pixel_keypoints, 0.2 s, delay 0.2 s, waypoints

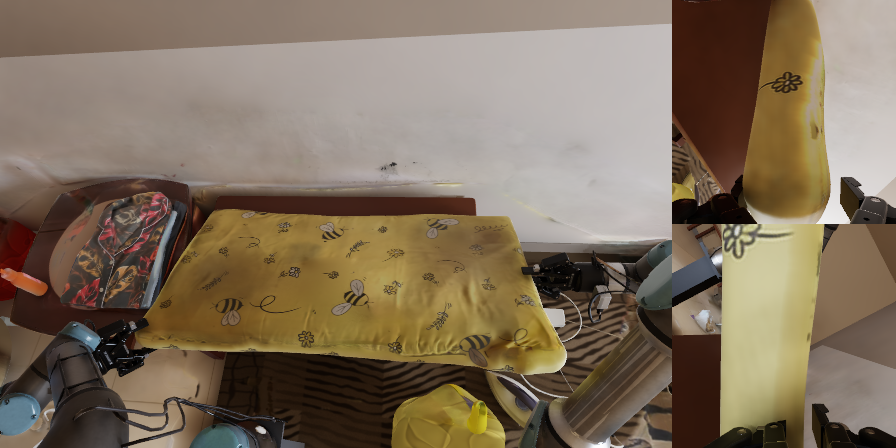R 479 129 1105, -99 -2 16, -8 -83 -56, 25. L -446 266 1061, 82 -37 44, -8 -83 -55, 76. Camera 1687, -13 -47 -87

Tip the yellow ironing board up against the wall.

R743579485690581478691571492 L256693470307644486314670463
